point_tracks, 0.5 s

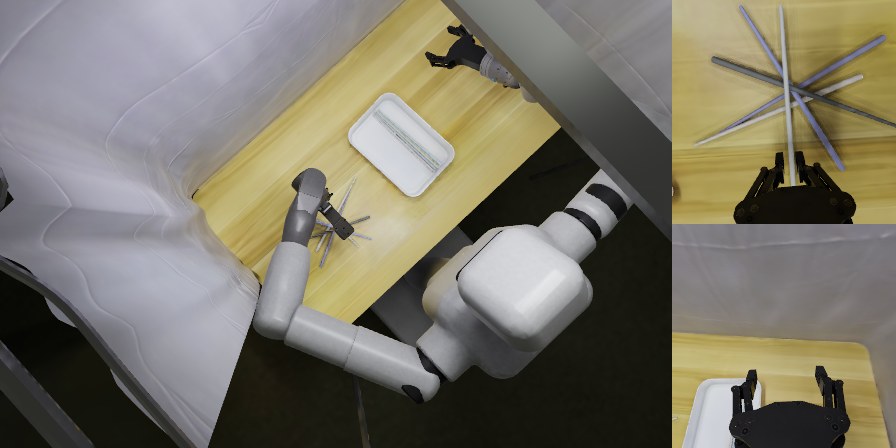R 245 -422 1145, -61 -52 60, 65 -76 1, 72. L -44 -53 1409, 7 12 99, -73 68 -3, 15. Camera 1457, 0 -4 -100
0: (481.3, 59.2, 1.072)
1: (427.9, 58.1, 1.144)
2: (453.6, 28.2, 1.145)
10: (316.1, 198.3, 1.290)
11: (316.3, 209.8, 1.408)
12: (325.3, 201.3, 1.409)

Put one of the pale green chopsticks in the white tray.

10: (314.4, 199.5, 1.295)
11: (314.7, 211.0, 1.413)
12: (323.7, 202.5, 1.414)
